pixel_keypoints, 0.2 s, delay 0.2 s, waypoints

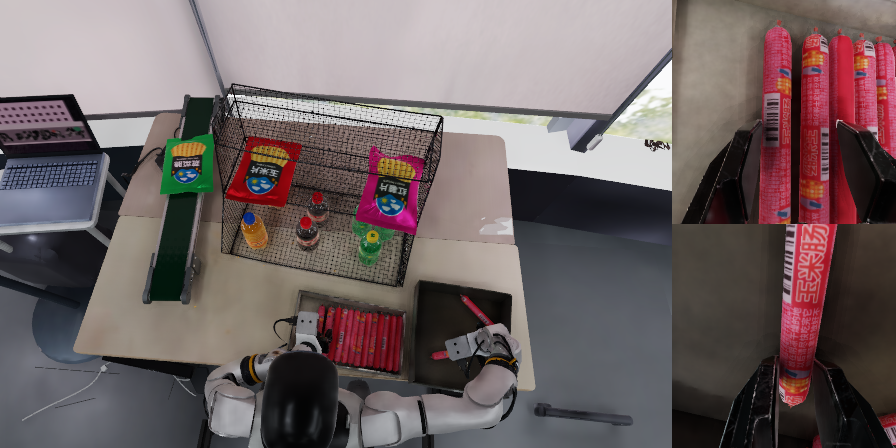R 362 325 1066, 8 42 90, -19 -88 43, 16. L -37 279 1071, 28 -20 94, 96 1 -29, 42. Camera 1113, 1 -44 -90

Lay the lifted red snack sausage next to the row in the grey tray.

R651673494640691496636677492 L473694502502661500477658502
